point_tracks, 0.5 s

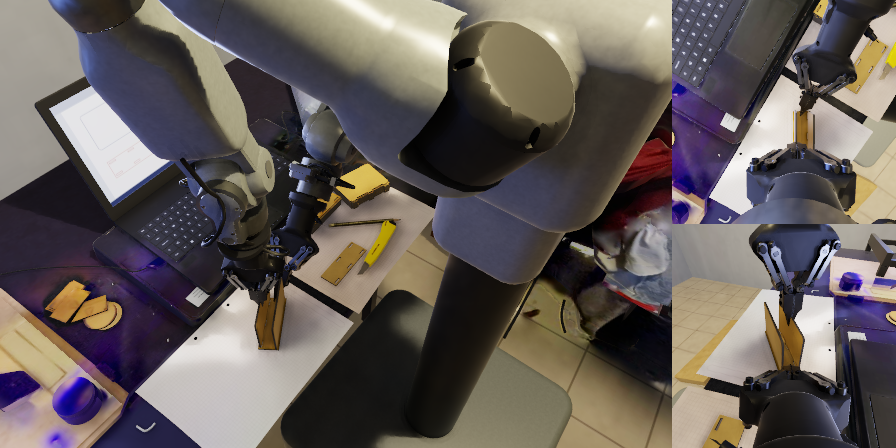R -108 131 883, -32 95 2, -91 -31 26, 0. L -123 130 811, 0 65 76, 100 4 -4, 3. Camera 763, 0 -66 -75
0: (296.9, 233.8, 0.881)
1: (280.7, 299.1, 0.880)
2: (270.9, 295.2, 0.885)
10: (251.7, 259.6, 0.720)
11: (268.1, 303.2, 0.811)
12: (254.5, 302.5, 0.812)

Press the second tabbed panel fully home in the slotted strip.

0: (297.3, 234.0, 0.882)
1: (281.4, 299.1, 0.882)
2: (271.6, 295.3, 0.887)
10: (231.9, 258.9, 0.720)
11: (260.6, 302.2, 0.808)
12: (249.0, 302.6, 0.811)
